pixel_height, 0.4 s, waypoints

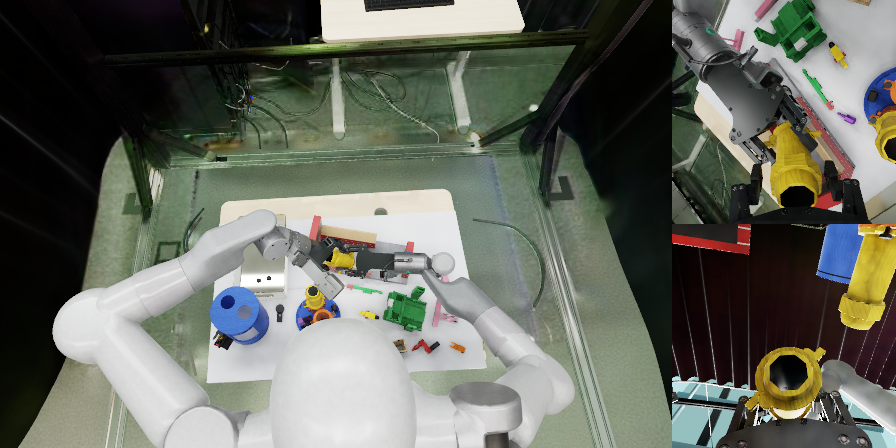R -4 996 374, -100 -1 5, -5 19 -98, 37. L -28 959 369, 50 85 14, -65 48 -59, 60. Camera 1229, -2 90 43, 100 2 0

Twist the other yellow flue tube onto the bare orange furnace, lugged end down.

R342260233500500500463 L333257268499500500460
